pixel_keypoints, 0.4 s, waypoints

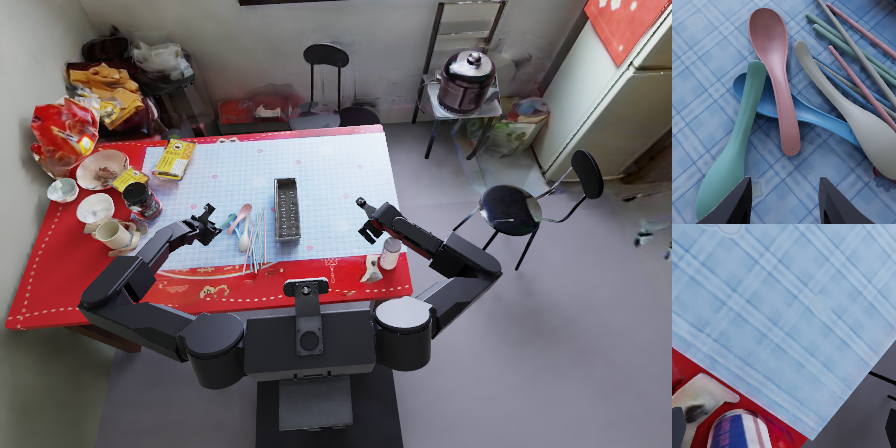R 146 8 1290, -2 19 98, 70 -70 15, 99. L -437 15 1338, 36 -8 93, 79 56 -26, 33. Camera 1259, -1 -50 -87

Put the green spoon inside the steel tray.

R547494500 L348483523377502514369485523
